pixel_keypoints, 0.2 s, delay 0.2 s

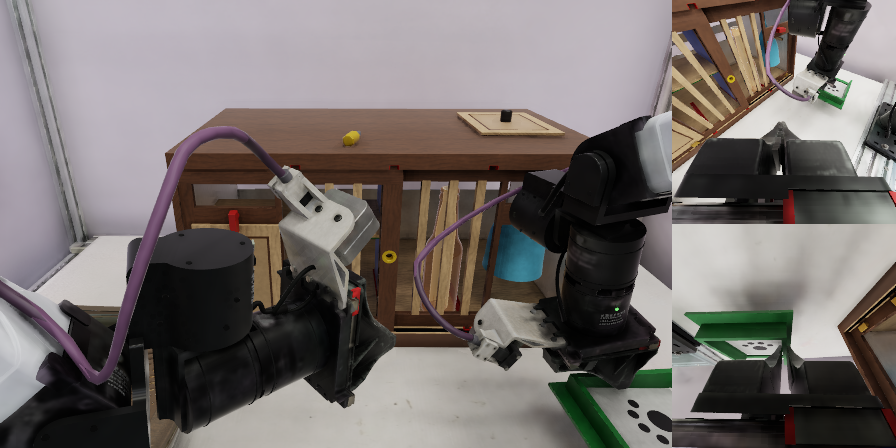R 295 163 491, 13 86 49, -10 -47 87, 6. L 42 101 420, 76 -18 62, 65 32 -69, 0. Camera 425, 0 -92 -40

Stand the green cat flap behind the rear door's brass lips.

R817574457775701510772677493 L435742500554672500538656500
